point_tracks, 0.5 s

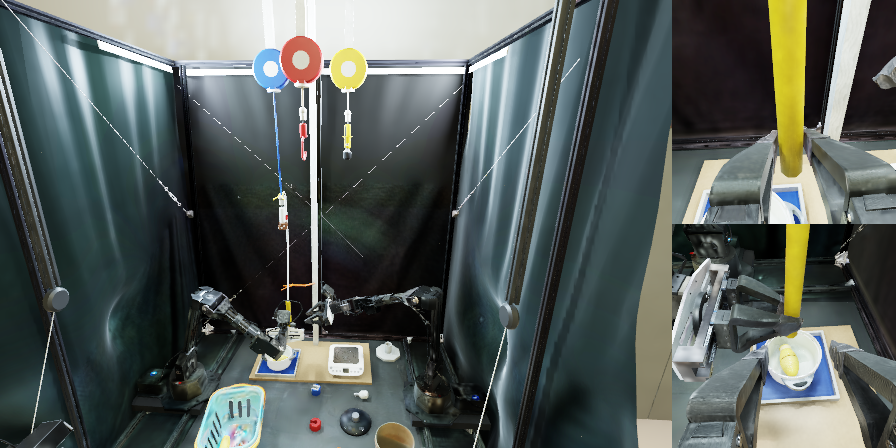R -120 395 1371, -96 26 14, 6 -29 96, 48. L -200 430 1387, 6 -19 98, 100 -1 -6, 16. Camera 1026, 1 -96 -28
0: (334.8, 311.0, 1.355)
1: (306.6, 321.8, 1.339)
2: (308.9, 312.7, 1.404)
10: (283.2, 339.1, 1.269)
11: (293.5, 324.1, 1.386)
12: (285.2, 324.0, 1.388)

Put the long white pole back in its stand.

0: (334.8, 311.0, 1.355)
1: (306.6, 321.9, 1.339)
2: (308.9, 312.7, 1.404)
10: (283.9, 347.8, 1.272)
11: (292.3, 332.4, 1.389)
12: (287.7, 332.3, 1.391)
